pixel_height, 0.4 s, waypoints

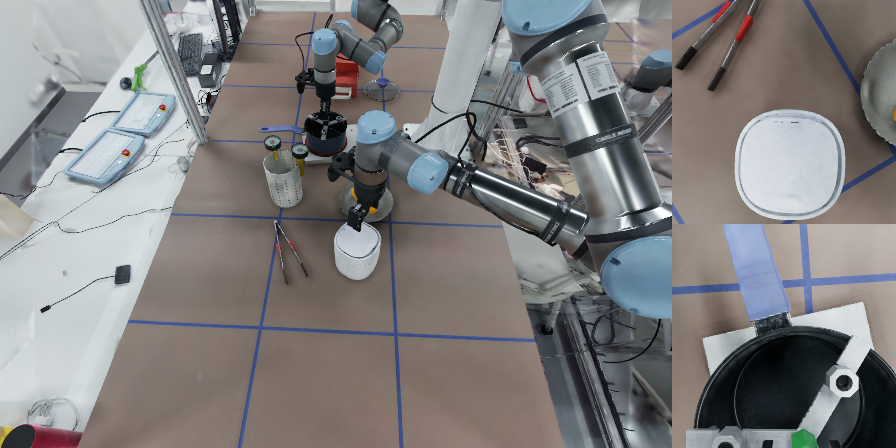R -41 868 1103, 0 100 0, 9 0 100, 40. L 77 756 547, 0 100 0, 56 0 83, 87. Camera 1017, 0 82 57, 100 0 0

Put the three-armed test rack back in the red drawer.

R326120142500500500496 L366218261501500500501
